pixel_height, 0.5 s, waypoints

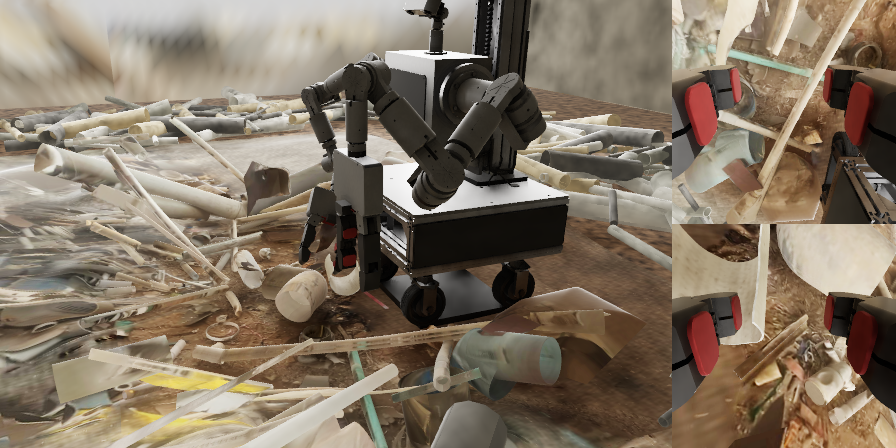R -56 875 1969, -19 71 -68, -92 -36 -12, 106. L 52 596 1292, 2 100 2, -33 -1 95, 106. Camera 946, 0 34 94, 100 0 0

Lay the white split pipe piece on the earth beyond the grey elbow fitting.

R321266068500501500499 L359274349
